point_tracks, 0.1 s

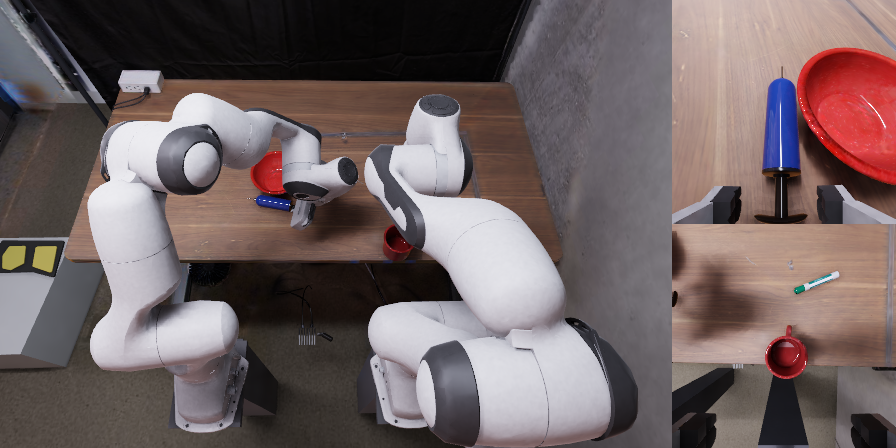R 176 -67 949, 0 49 87, 100 -2 2, 78. L -115 -68 1217, -52 21 83, 20 -91 36, 45. Camera 1112, 2 -47 -88
0: (421.5, 163.1, 0.844)
1: (390.9, 195.6, 0.948)
2: (432.9, 194.7, 0.950)
10: (316.5, 190.0, 1.118)
11: (299.8, 191.7, 1.229)
12: (294.7, 211.2, 1.206)

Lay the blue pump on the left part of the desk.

10: (312.7, 193.7, 1.141)
11: (295.7, 194.1, 1.250)
12: (290.4, 213.5, 1.228)
